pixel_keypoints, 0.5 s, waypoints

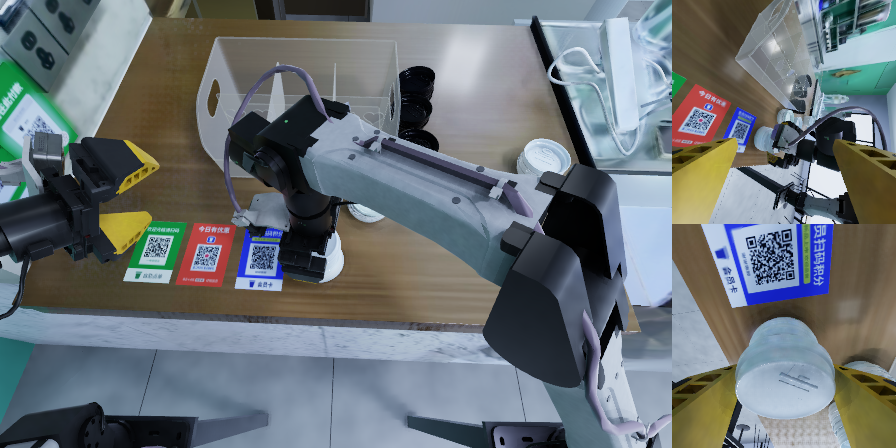R -34 32 539, 1 47 88, 18 -87 46, 80. L -234 -36 412, 58 -36 73, 45 -60 -66, 94. Camera 557, 0 -47 -88

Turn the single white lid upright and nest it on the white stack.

R473478521473576518485498513 L184511500312403497305498504
